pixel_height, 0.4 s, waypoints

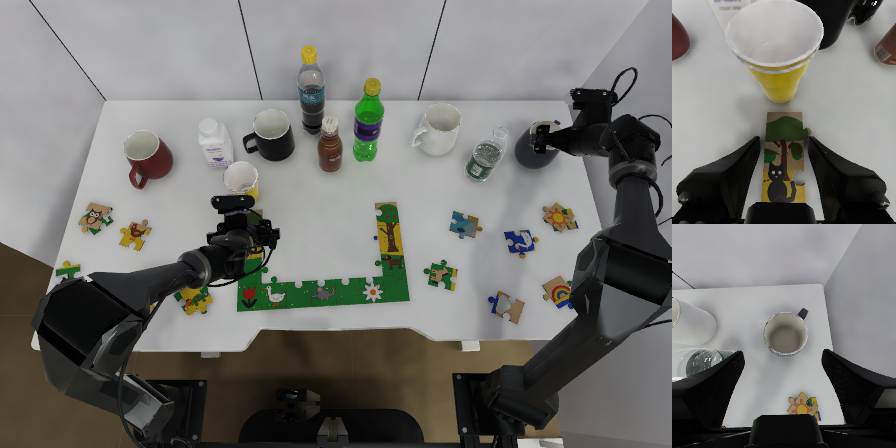R 467 715 499, 2 82 57, 100 0 -4, 99. L -185 833 350, -4 81 58, 100 0 7, 59. Camera 850, 0 92 40, 100 0 0

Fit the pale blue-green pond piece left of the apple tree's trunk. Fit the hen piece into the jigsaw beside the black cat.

R559140134499501500501 L247224039500500500499
